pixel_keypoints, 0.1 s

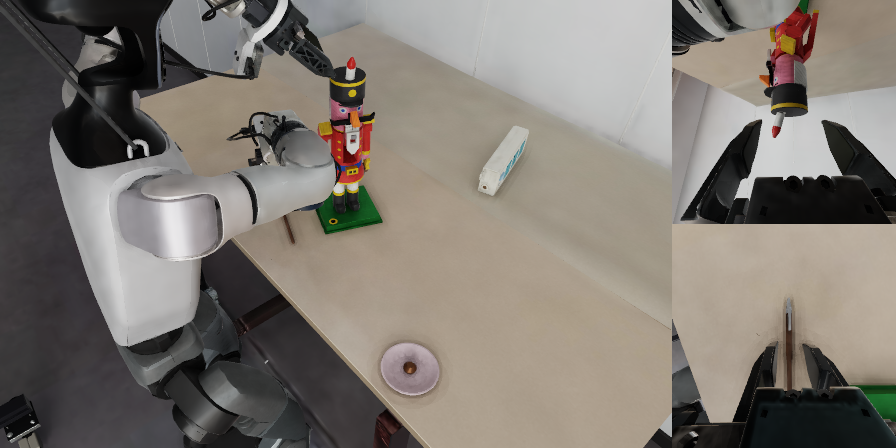R -117 -83 965, -15 30 94, 96 -20 21, 29. L -18 -237 730, 69 39 61, -25 -66 71, 68. Camera 624, 0 -73 -69

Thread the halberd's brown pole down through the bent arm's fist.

R442399510425443508453436509 L424176500481237502495278498
